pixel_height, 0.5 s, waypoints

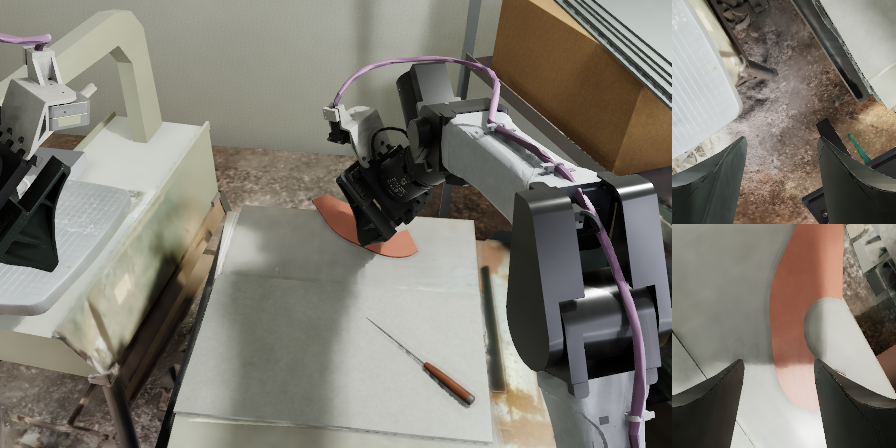R 51 583 593, -51 78 37, 60 1 80, 52. L -294 428 411, 36 85 39, 75 -1 -66, 53. Camera 666, 0 70 71, 100 0 0

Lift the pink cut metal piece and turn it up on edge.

R365220071502495502501 L035243237500500500501
